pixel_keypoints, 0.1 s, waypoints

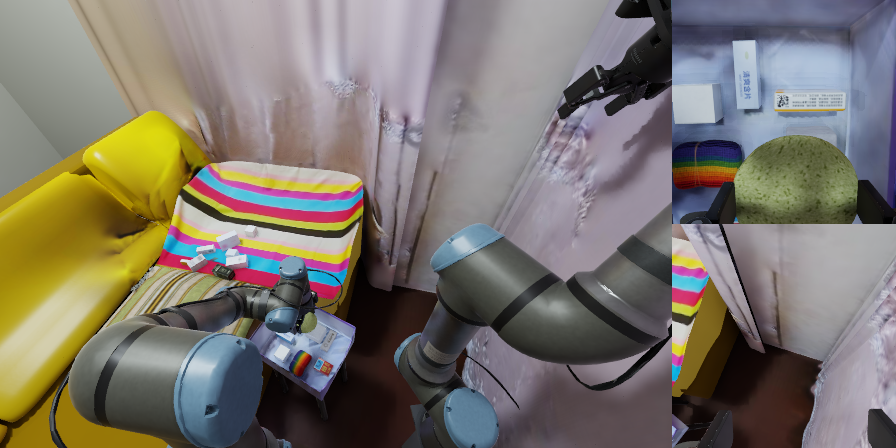R 465 -207 535, -1 28 96, 100 -8 4, 88. L -107 342 999, 3 71 71, 49 -63 60, 79. Camera 977, -3 -71 -71

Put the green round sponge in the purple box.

R814257500717339500774333500 L481661470490669468476702475
